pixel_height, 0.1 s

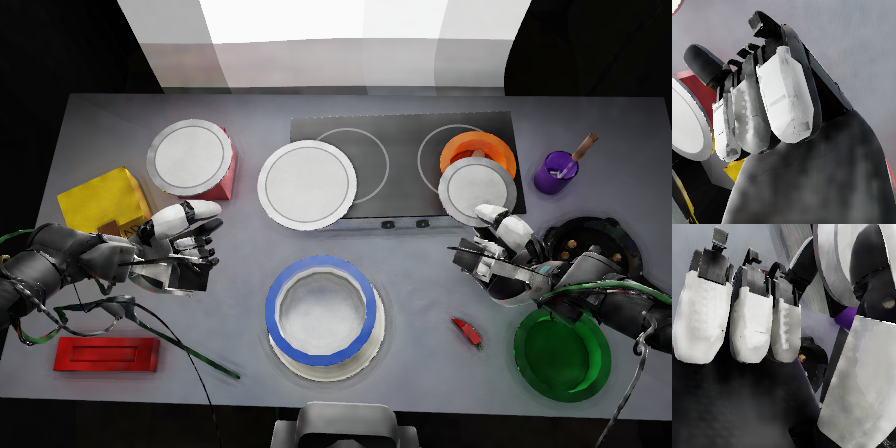R 201 754 294, -1 16 99, -1 -99 16, 23, tips 44 96 66, 46 47 72, 26 75 5, 39 74 -10, 51 73 -28. L -215 726 292, 58 16 80, -9 99 -13, 22, tips 19 -96 76, 19 -47 77, 18 -73 13, 35 -73 3, 51 -72 -7. Camera 870, -3 93 36, 100 4 0

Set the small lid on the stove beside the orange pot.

R480219115500500500477t500490497i499510496 L214217144500500500506t500501500i500499500m500500500
